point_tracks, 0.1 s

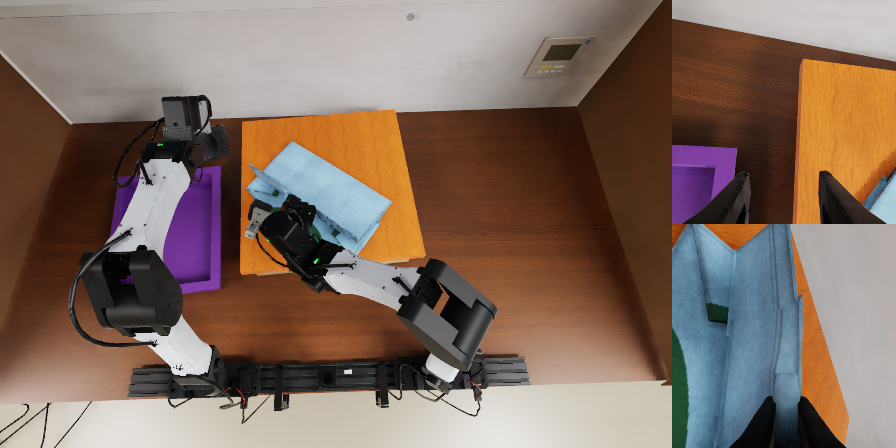R -101 -53 831, -20 -66 72, 30 -74 -59, 11. L -279 -195 859, -1 -33 94, 98 -21 -6, 35. Camera 918, -1 -42 -91
0: (298.1, 236.9, 0.744)
1: (289.9, 205.9, 0.841)
2: (293.2, 195.0, 0.822)
10: (198.8, 147.6, 0.746)
11: (227.6, 138.1, 0.857)
12: (205.3, 143.4, 0.861)

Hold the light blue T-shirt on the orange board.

0: (298.6, 240.4, 0.757)
1: (292.6, 207.9, 0.851)
2: (294.6, 201.1, 0.839)
10: (198.8, 147.5, 0.745)
11: (227.8, 138.0, 0.857)
12: (205.1, 143.3, 0.861)
